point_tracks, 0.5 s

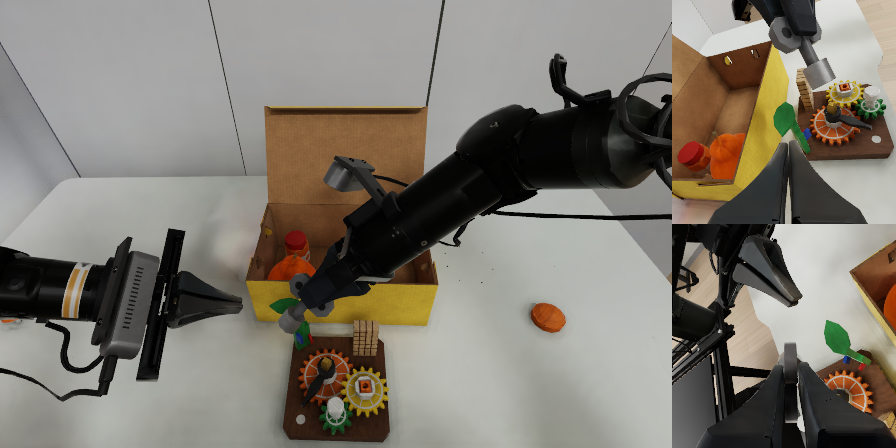R -23 69 380, -75 57 34, 34 -12 93, 10. L -123 93 417, 90 18 40, 5 86 -51, 0. Camera 491, -2 -73 -68
0: (407.0, 224.8, 0.339)
1: (308.4, 293.5, 0.365)
2: (319.6, 285.3, 0.394)
10: (110.8, 293.7, 0.369)
11: (228.7, 312.9, 0.412)
12: (230.4, 296.2, 0.422)

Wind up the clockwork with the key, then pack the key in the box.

0: (382.8, 220.0, 0.335)
1: (323.6, 314.3, 0.376)
2: (319.5, 300.2, 0.392)
10: (109.4, 290.2, 0.371)
11: (226.6, 310.9, 0.413)
12: (228.7, 294.0, 0.423)
